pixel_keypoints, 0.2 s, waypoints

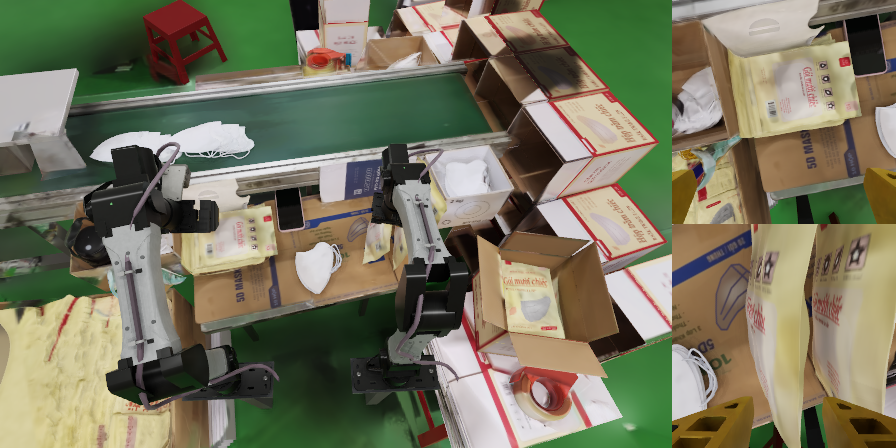R 135 -9 922, 2 32 95, 98 16 -7, 36. L -314 -13 756, -5 5 100, 100 -2 5, 94. Camera 957, 1 -51 -86

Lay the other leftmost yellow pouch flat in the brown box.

R557469489540490494565496489 L325484500377490500322491500
